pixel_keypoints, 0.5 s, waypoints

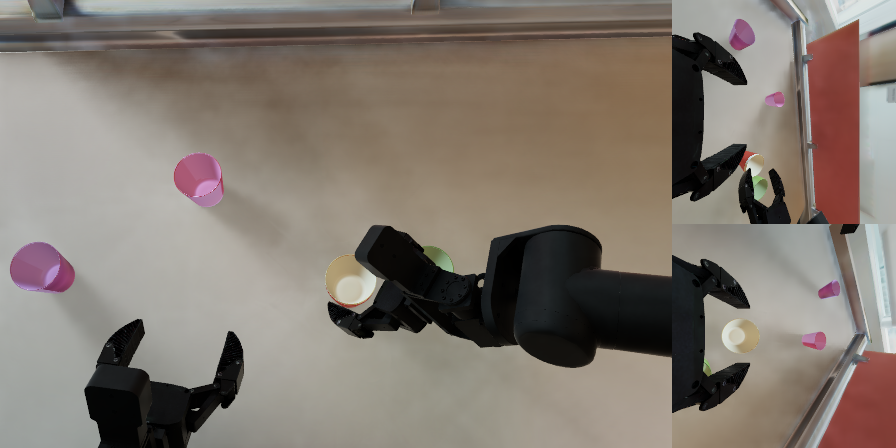R 21 74 863, -54 -9 83, 53 -81 25, 98. L -181 124 746, 11 -61 78, 99 12 -5, 105. Camera 971, 0 -29 -96

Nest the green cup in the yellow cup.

R578593480501620484543519482
